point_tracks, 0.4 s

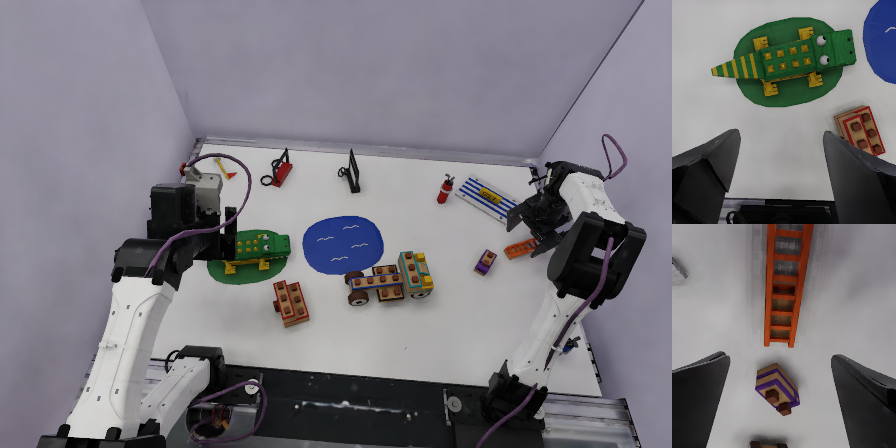R 503 41 968, 18 52 83, 40 73 -55, 85. L -251 38 752, 2 -18 98, 100 7 -1, 73. Camera 882, 3 -56 -83
0: (537.2, 215.1, 0.868)
1: (511.5, 225.0, 0.997)
2: (538.5, 254.7, 0.940)
10: (191.0, 257.9, 0.634)
11: (237.2, 243.6, 0.752)
12: (192.4, 240.6, 0.753)

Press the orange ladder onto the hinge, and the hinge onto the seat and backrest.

0: (539.5, 214.2, 0.860)
1: (515.4, 221.1, 0.990)
2: (539.5, 253.1, 0.936)
10: (191.0, 257.9, 0.634)
11: (237.2, 243.7, 0.752)
12: (192.2, 240.6, 0.753)
